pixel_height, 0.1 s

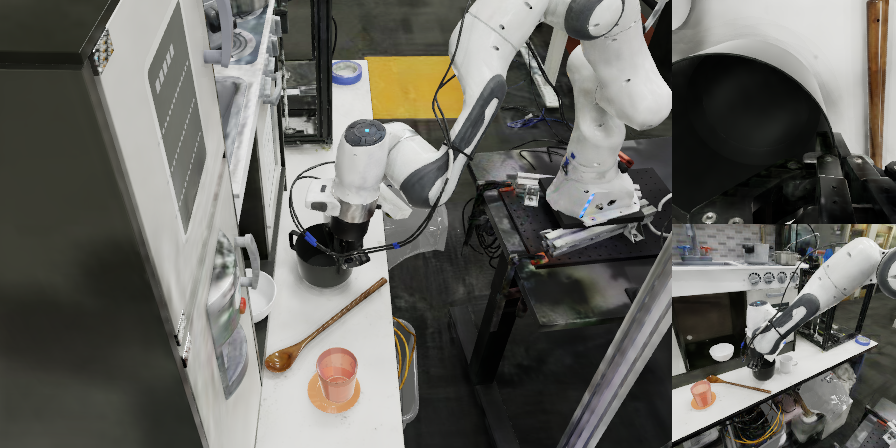R 9 992 878, -11 99 0, 57 6 -82, 4. Camera 1069, 0 70 71, 100 0 0

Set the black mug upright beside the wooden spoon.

R340271070500500501496
